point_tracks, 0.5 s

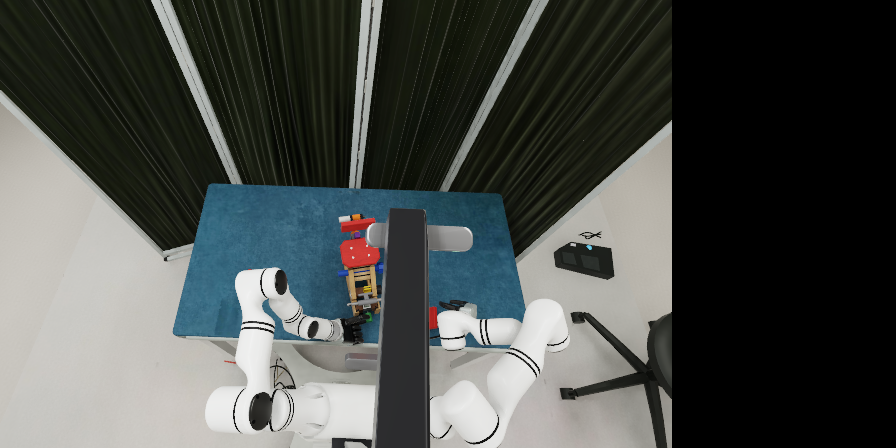R 363 258 1191, -51 -27 82, 84 6 55, 43, tips -9 70 134, -8 134 140, -15 90 84, -33 89 79, -52 94 76. L 109 313 1202, 91 -35 21, -1 51 86, 19, tips -7 71 134, -5 115 141, 5 84 86, 23 85 82, 42 91 79. Camera 1268, 1 -48 -88
0: (477.2, 320.3, 1.093)
1: (440.2, 303.2, 1.173)
2: (453.1, 302.1, 1.208)
3: (-0.009, 0.070, 0.134)
4: (-0.008, 0.134, 0.140)
5: (-0.015, 0.090, 0.084)
6: (-0.033, 0.089, 0.079)
7: (-0.052, 0.094, 0.076)
10: (335.8, 333.3, 1.177)
11: (368.4, 320.1, 1.219)
12: (369.4, 316.8, 1.186)
13: (-0.007, 0.071, 0.134)
14: (-0.005, 0.115, 0.141)
15: (0.005, 0.084, 0.086)
16: (0.023, 0.085, 0.082)
17: (0.042, 0.091, 0.079)

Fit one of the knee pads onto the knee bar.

0: (472.6, 337.5, 1.083)
1: (437.1, 319.5, 1.174)
2: (452.5, 322.5, 1.206)
10: (335.7, 333.4, 1.177)
11: (368.6, 319.3, 1.211)
12: (369.1, 317.6, 1.194)
14: (-0.005, 0.114, 0.140)
15: (0.006, 0.084, 0.087)
